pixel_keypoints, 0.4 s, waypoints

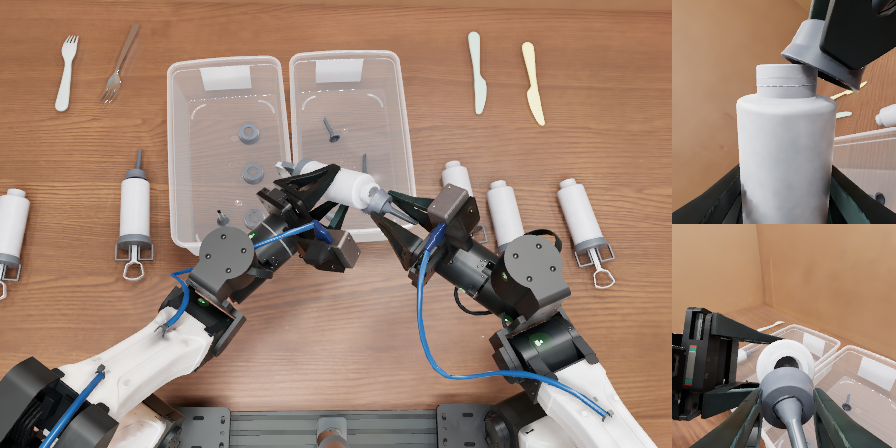R 63 -18 685, -78 -57 27, 63 -73 28, 32. L 2 -50 721, 71 -65 25, 39 67 64, 44. Camera 892, 4 -32 -95

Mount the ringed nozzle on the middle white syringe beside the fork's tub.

R633566500539499502562459499 L437545514514477511498432518
